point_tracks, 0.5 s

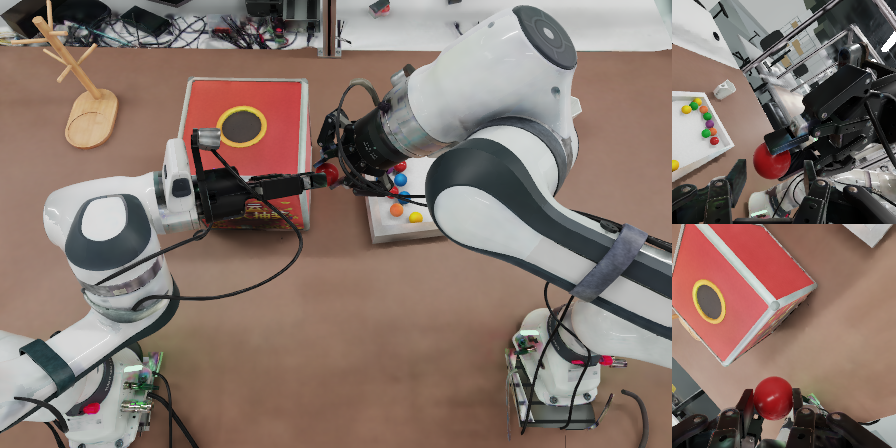R -10 -79 618, -55 23 81, 59 78 18, 35. L -32 -68 619, 93 -19 30, 32 12 -94, 52. Camera 1027, 2 -38 -92
0: (378.5, 142.9, 0.521)
1: (318.9, 158.8, 0.613)
2: (340.0, 187.3, 0.623)
10: (237.0, 193.5, 0.583)
11: (321.8, 180.9, 0.585)
12: (309.0, 180.0, 0.652)

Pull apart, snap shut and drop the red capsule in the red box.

0: (378.9, 142.9, 0.522)
1: (326.1, 167.9, 0.617)
2: (333.9, 178.5, 0.621)
10: (242.0, 189.2, 0.590)
11: (325.9, 176.7, 0.593)
12: (312.5, 176.8, 0.661)
